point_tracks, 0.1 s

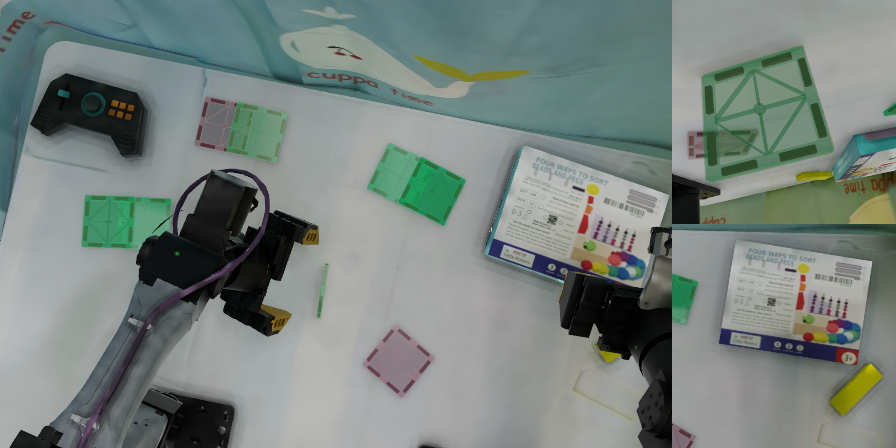R 304 69 783, 9 -38 92, 99 17 -2, 93. L -53 68 986, 59 17 79, 35 -94 -6, 92. Camera 1087, 1 -9 -100
0: (668.5, 353.3, 0.672)
1: (577.1, 281.5, 0.784)
2: (686.6, 300.1, 0.782)
10: (230.5, 264.9, 0.891)
11: (310.4, 235.9, 0.983)
12: (280.4, 316.8, 0.989)

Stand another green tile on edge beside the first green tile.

0: (668.5, 353.3, 0.672)
1: (577.1, 281.5, 0.784)
2: (686.6, 300.2, 0.781)
10: (242.3, 266.7, 0.868)
11: (320.0, 237.5, 0.964)
12: (274.3, 310.6, 0.982)
